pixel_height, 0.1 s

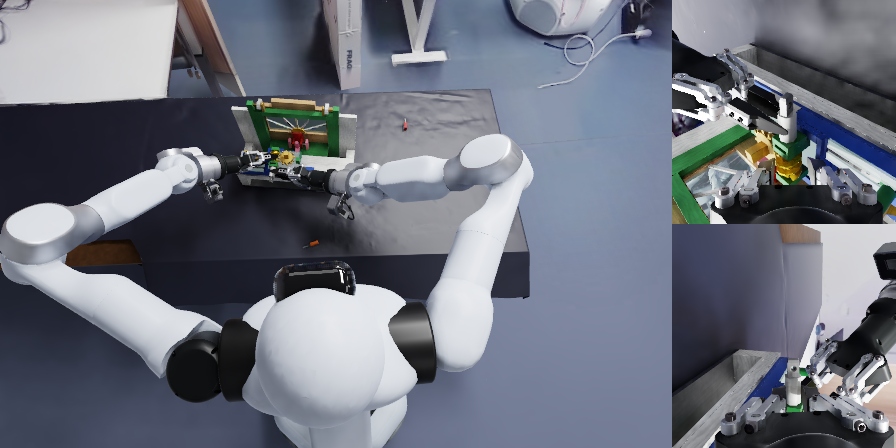R -193 1039 532, -92 27 29, -27 -96 3, 16. L -203 1037 578, 67 58 46, -68 73 6, 34. Camera 1167, -1 94 34, 100 1 0

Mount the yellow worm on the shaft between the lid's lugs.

R273172129500501500484 L272158130500500500499
